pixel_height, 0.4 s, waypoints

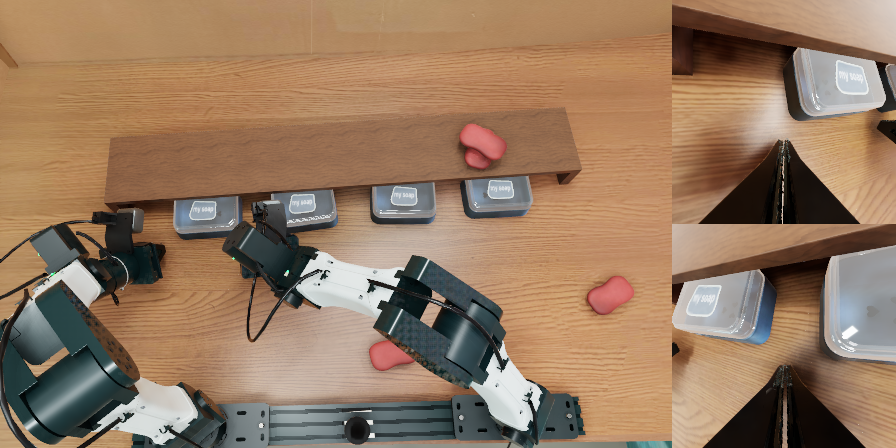R -150 881 290, -37 77 52, 93 30 21, 0. L -334 872 277, 31 76 57, 94 -33 -7, 0. Camera 903, -1 94 35, 100 1 0

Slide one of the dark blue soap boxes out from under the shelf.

R253239031503499503500 L159245036503501498500
